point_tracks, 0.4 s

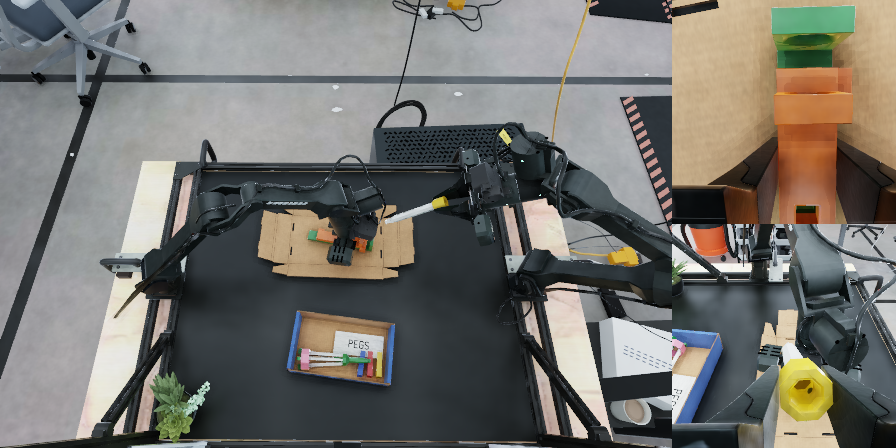R 209 -39 807, -90 19 39, 0 -90 43, 22. L 39 48 1091, 21 45 87, -22 89 -41, 26. Camera 1025, 0 -42 -91
0: (503.2, 191.5, 0.760)
1: (440.9, 213.9, 0.798)
2: (438.6, 195.4, 0.816)
10: (341.8, 221.4, 0.987)
11: (348.7, 249.4, 1.081)
12: (352.2, 234.0, 1.100)

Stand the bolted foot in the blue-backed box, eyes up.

0: (503.6, 190.6, 0.759)
1: (440.5, 207.9, 0.802)
2: (439.4, 199.1, 0.810)
10: (341.0, 216.8, 0.962)
11: (349.7, 241.5, 1.061)
12: (351.2, 234.8, 1.069)
